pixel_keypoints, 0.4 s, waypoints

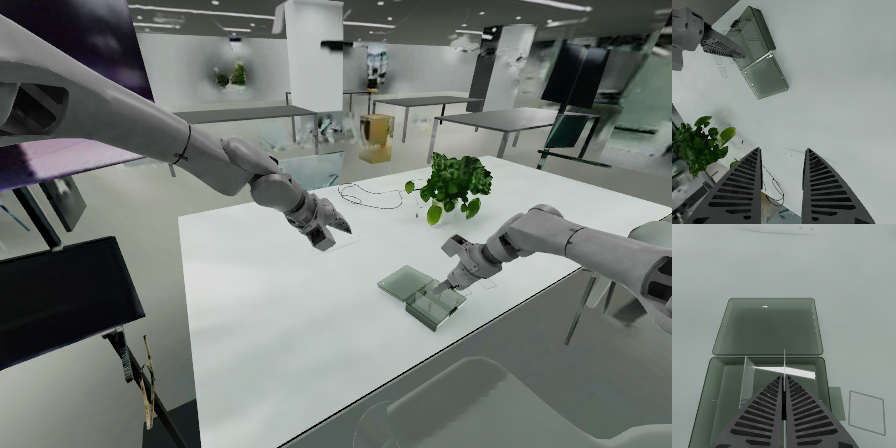R 319 215 868, -30 58 76, 78 -32 54, 1. L 8 35 777, 40 34 85, -82 55 16, 56. Base. Camera 671, 0 -87 -50

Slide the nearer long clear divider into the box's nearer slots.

R623577500598602503600600497 L484497500491530501515506499 B500500500
